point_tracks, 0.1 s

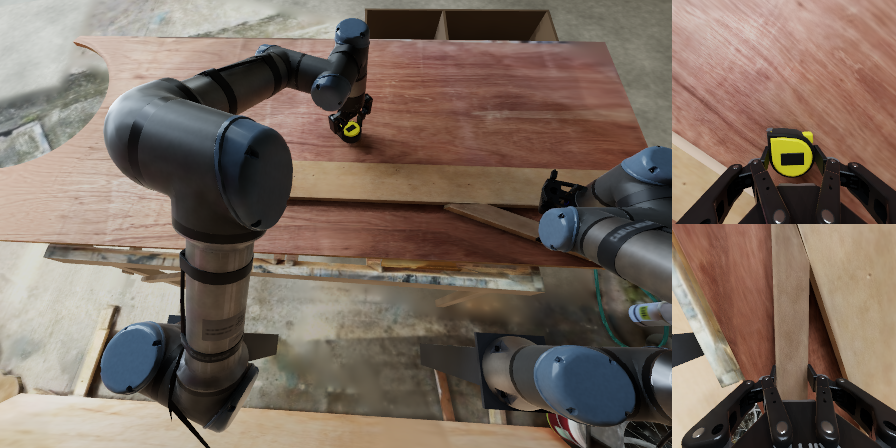R 555 19 772, 3 38 92, 40 -85 34, 50. L 45 -295 906, 3 37 93, 81 -55 19, 69. Camera 765, -3 -37 -93
0: (576.0, 212.6, 0.661)
1: (540.6, 242.6, 0.761)
2: (544.9, 220.1, 0.784)
10: (350.9, 100.9, 0.794)
11: (361.6, 123.3, 0.914)
12: (338.8, 137.1, 0.897)

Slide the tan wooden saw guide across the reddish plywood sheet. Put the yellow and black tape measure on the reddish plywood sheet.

0: (575.6, 210.2, 0.664)
1: (541.5, 233.7, 0.770)
2: (543.4, 223.9, 0.780)
10: (350.9, 101.1, 0.795)
11: (356.4, 126.5, 0.911)
12: (344.1, 134.0, 0.901)
